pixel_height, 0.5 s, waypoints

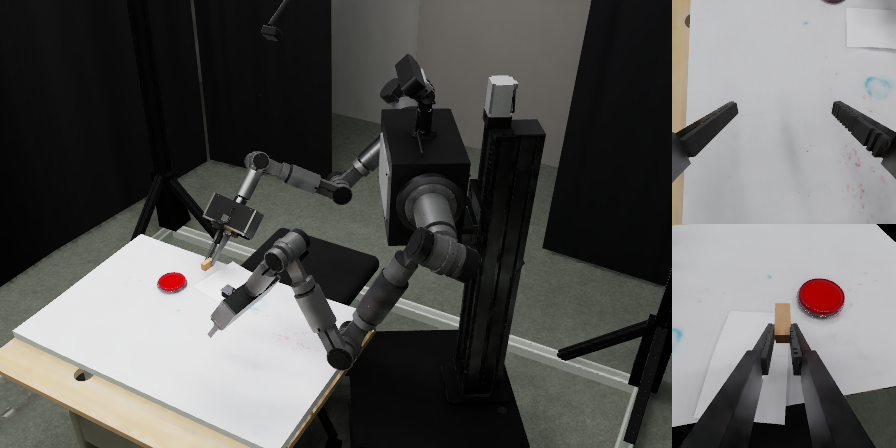R -347 1223 1616, -44 68 -59, -80 1 60, 14. L -263 1174 1303, -45 84 31, 57 0 82, 91. Base. Head 0 45. Camera 1286, 0 56 83, 100 0 0

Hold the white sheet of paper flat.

R248260051500506500496 L226322112500500500501 B500500499 E500499
